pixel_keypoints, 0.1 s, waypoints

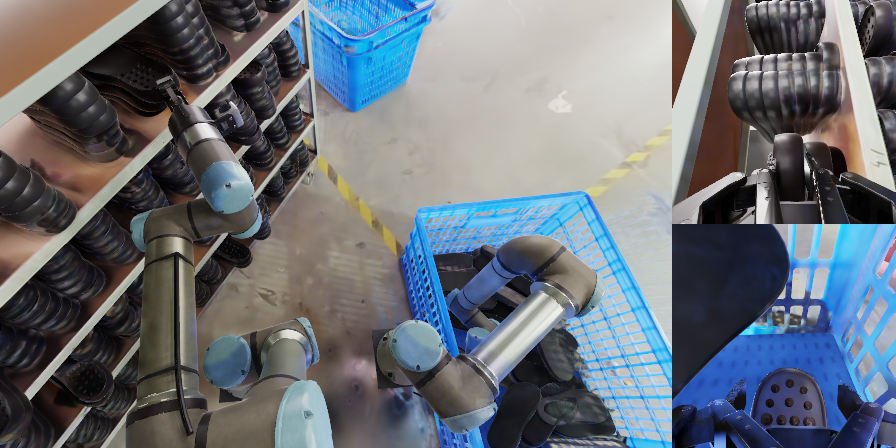R 468 662 1195, 1 97 25, -100 2 -2, 88. L -334 -269 691, -54 -71 45, 8 49 87, 29. Camera 1452, -2 -47 -88

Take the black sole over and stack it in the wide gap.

R637749506649793505618794507 L355353503340313497330290511
